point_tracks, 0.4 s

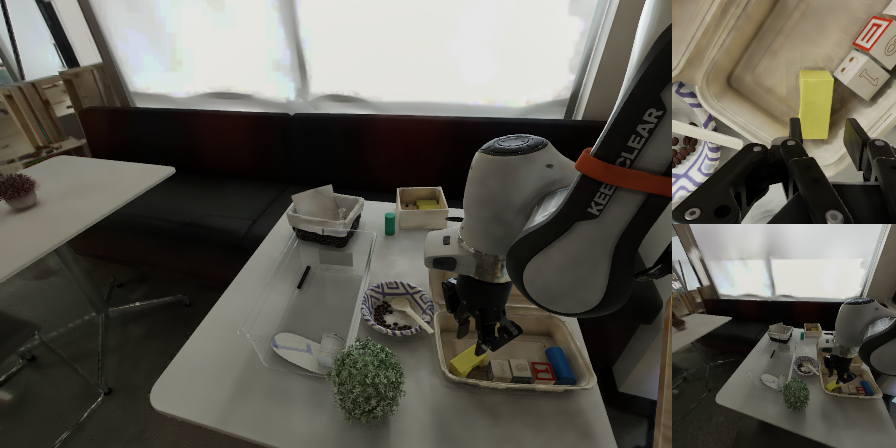R 227 194 587, 8 83 56, 48 46 -75, 37. Camera 589, -8 -82 -56
0: (482.7, 288.3, 0.520)
1: (459.0, 328.6, 0.608)
2: (485.1, 352.7, 0.566)

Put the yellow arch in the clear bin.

0: (482.0, 300.6, 0.534)
1: (458.3, 337.8, 0.623)
2: (483.5, 362.8, 0.579)
